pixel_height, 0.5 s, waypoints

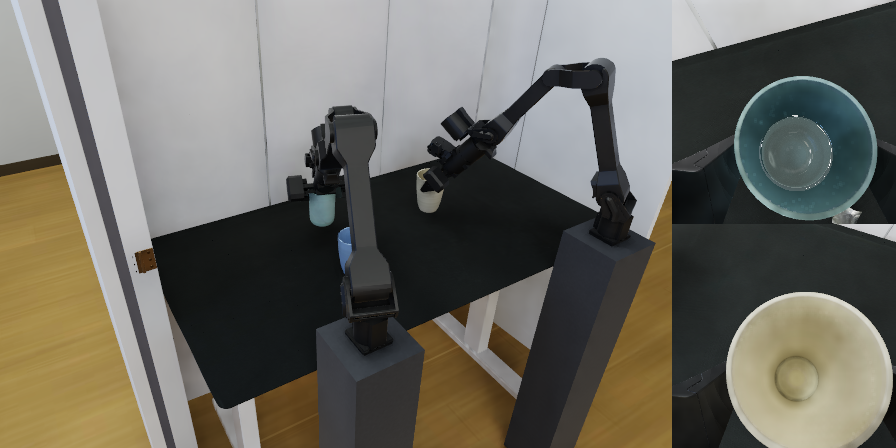R 259 679 1265, -52 78 36, 58 1 82, 72. L -39 683 1200, -12 77 62, 98 0 18, 66. Camera 799, 0 54 84, 100 0 0

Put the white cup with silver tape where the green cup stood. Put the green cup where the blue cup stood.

R431184121500501500493 L306204114500490500494
